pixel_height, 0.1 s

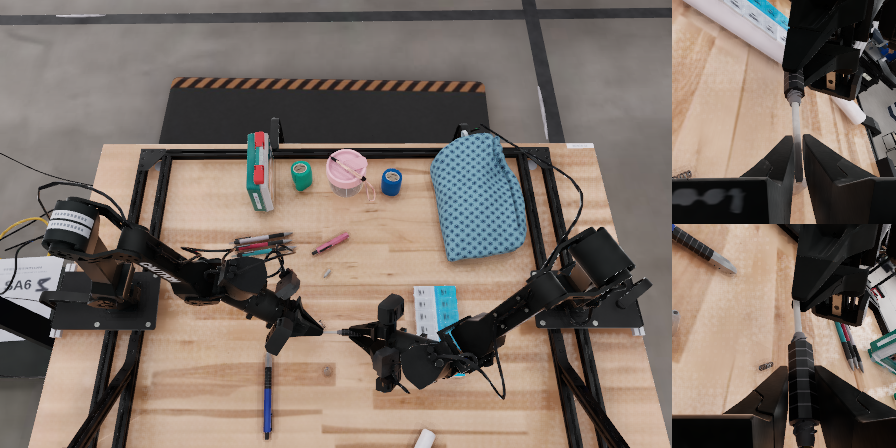R 26 956 218, -85 38 35, 1 -67 74, 13. L -49 953 224, 86 39 -33, 0 -64 -77, 3. Camera 1044, -1 90 43, 100 1 0

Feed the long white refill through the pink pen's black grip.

R354333089500501501487 L318330091500500500497
